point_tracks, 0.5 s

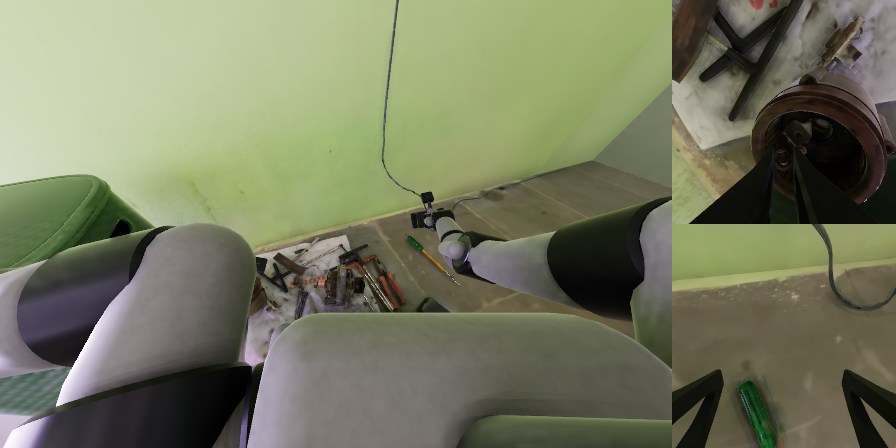R 402 -27 864, 13 -4 99, 98 -17 -14, 89. L -316 185 662, 10 61 79, -2 79 -61, 14. Base. Camera 750, 0 -70 -71
0: (433.5, 218.5, 0.745)
1: (411.3, 220.2, 0.871)
2: (436.0, 216.0, 0.857)
10: (227.4, 261.1, 0.568)
11: (244.8, 281.2, 0.652)
12: (247.8, 271.9, 0.673)
base: (0.000, 0.000, 0.000)

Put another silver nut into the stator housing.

0: (433.5, 218.5, 0.745)
1: (411.2, 220.1, 0.871)
2: (435.9, 215.9, 0.857)
10: (225.3, 271.3, 0.589)
11: (241.7, 288.8, 0.675)
12: (244.1, 281.2, 0.692)
